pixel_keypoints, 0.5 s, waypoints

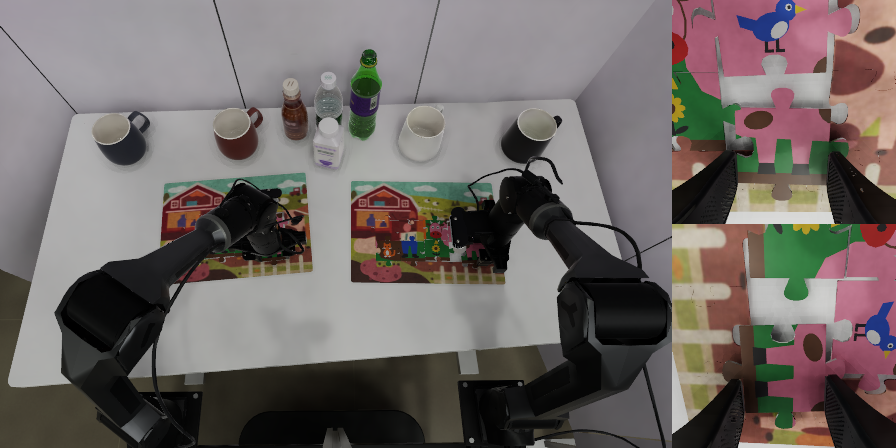R 294 54 878, -2 47 88, 1 -88 47, 43. L -126 59 875, 2 39 92, 100 -10 2, 49. Camera 848, 1 -39 -92

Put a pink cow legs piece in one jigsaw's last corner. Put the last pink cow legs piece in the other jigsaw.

R665495502645553505643519499 L427510500452541500424546500
